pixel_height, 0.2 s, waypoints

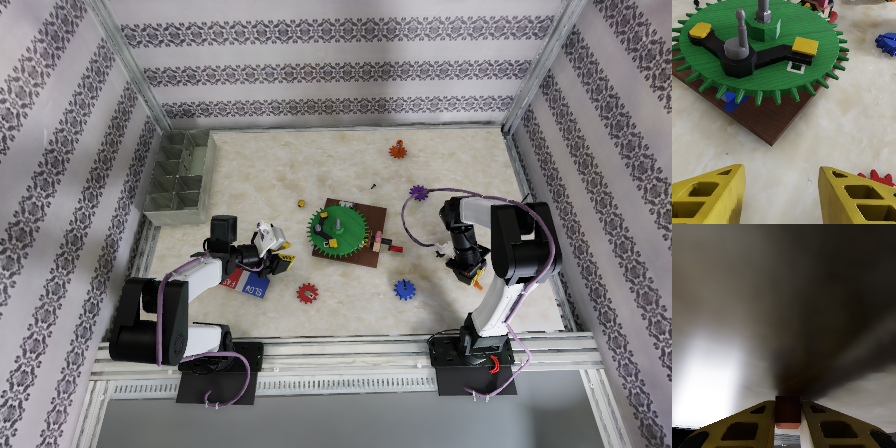R 361 943 370, 34 86 -38, 75 0 66, 11. L -131 873 418, 83 47 30, 39 -9 -92, 36. Camera 957, -1 87 50, 100 1 0

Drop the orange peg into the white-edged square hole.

R474279025500500500489 L289253084500500500499
